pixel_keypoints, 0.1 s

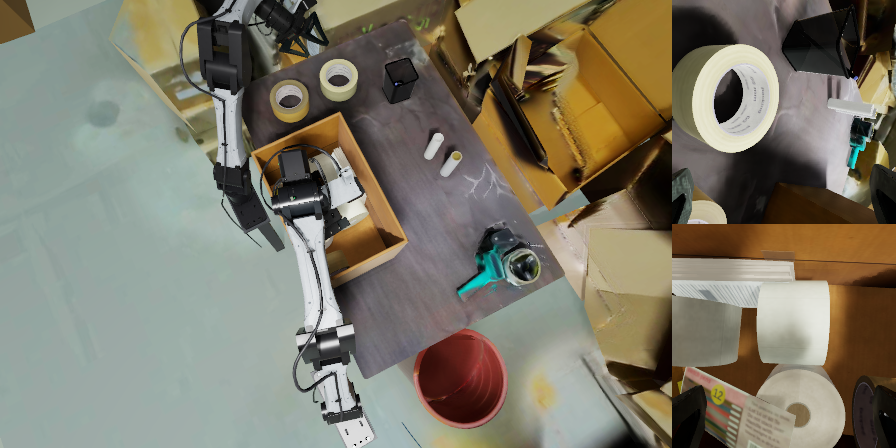R -13 -42 897, 31 -3 95, 50 85 -13, 92. L -60 -477 1045, 75 39 54, 56 7 -83, 98. Camera 1047, 0 -24 -97

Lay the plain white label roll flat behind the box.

R472472553483448546503504541 L438186479488222479463243486
